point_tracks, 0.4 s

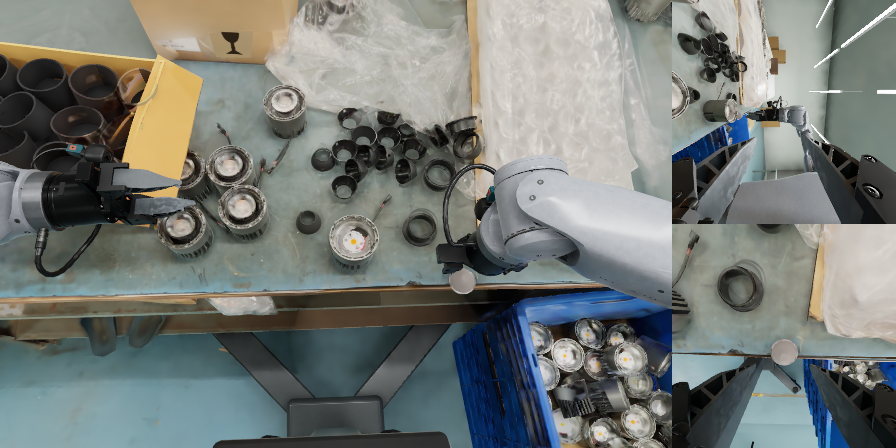R 212 72 736, 0 36 93, 100 -3 1, 61. L -198 -33 593, 100 -3 2, 0 -36 -93, 57. Camera 777, 0 -36 -93
0: (495.2, 245.7, 0.624)
1: (445.3, 270.7, 0.736)
2: (496.6, 268.9, 0.737)
10: (84.7, 201.2, 0.591)
11: (170.1, 185.0, 0.557)
12: (188.9, 210.0, 0.630)

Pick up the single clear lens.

0: (494.2, 247.4, 0.629)
1: (444.8, 271.7, 0.740)
2: (495.5, 269.9, 0.741)
10: (84.7, 201.1, 0.591)
11: (170.3, 185.0, 0.558)
12: (188.8, 209.7, 0.629)
